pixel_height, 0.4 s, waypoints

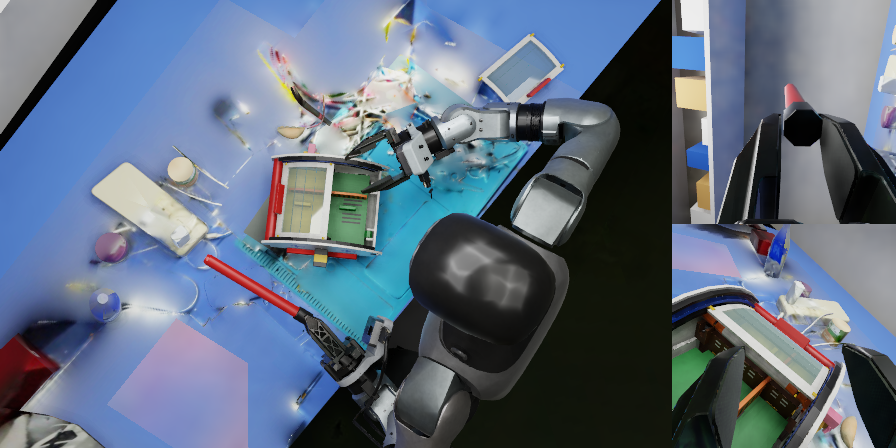R 37 1061 274, -90 16 -41, -44 -39 81, 52. L -41 1043 45, -65 -26 71, -20 97 16, 20. Camera 1206, 0 98 18, 100 0 0

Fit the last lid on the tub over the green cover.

R415124080453561475501 L308320163500500500480
